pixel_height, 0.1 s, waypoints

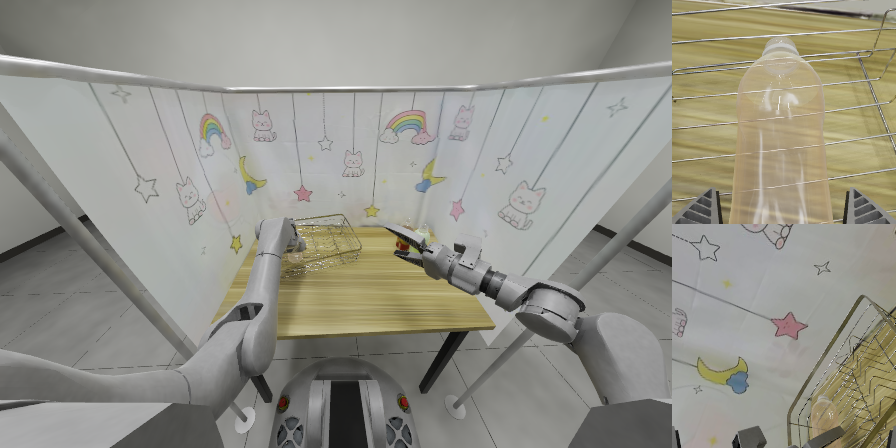R 172 356 465, -61 14 78, 39 91 14, 118. L -196 585 699, -11 74 67, 99 0 16, 74. Base. Camera 650, 0 54 84, 100 1 0

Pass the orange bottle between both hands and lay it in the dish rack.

R393240294500500500502 L295250060501500500495 B499500500
